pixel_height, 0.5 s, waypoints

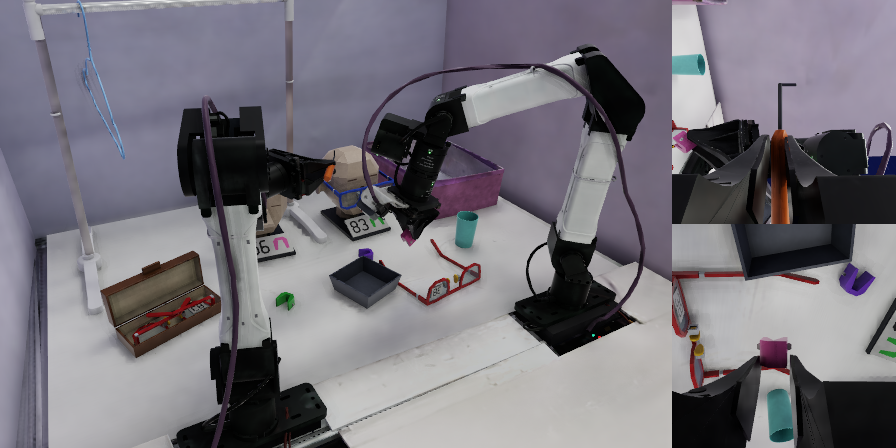R 148 488 841, -26 97 2, -63 -18 76, 19. L -18 363 872, 68 -4 73, -4 -100 -2, 12. Camera 610, 0 49 87, 100 -1 0

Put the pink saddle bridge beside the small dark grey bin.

R407283072534454456481 L325166247500500500488
